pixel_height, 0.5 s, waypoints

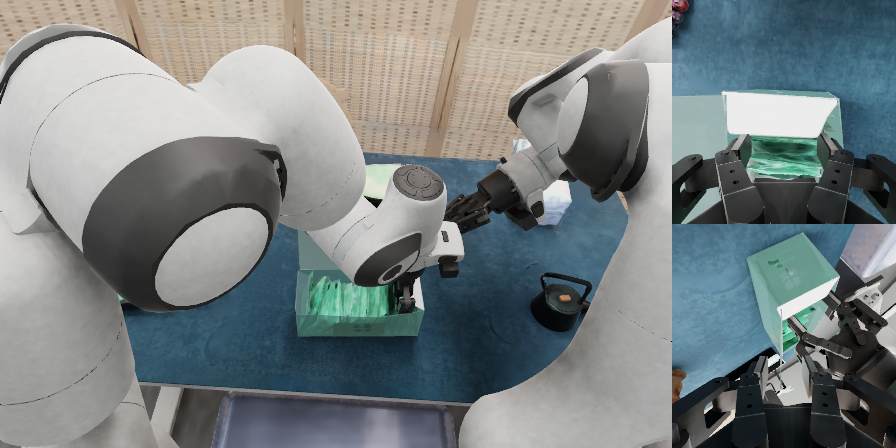R 222 662 572, -81 49 -32, 2 -52 -85, 32. L 145 733 477, 7 99 12, 5 12 -99, 58. Camera 832, 2 75 66, 100 -3 0

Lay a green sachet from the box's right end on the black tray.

R426236155501501500499 L399291098
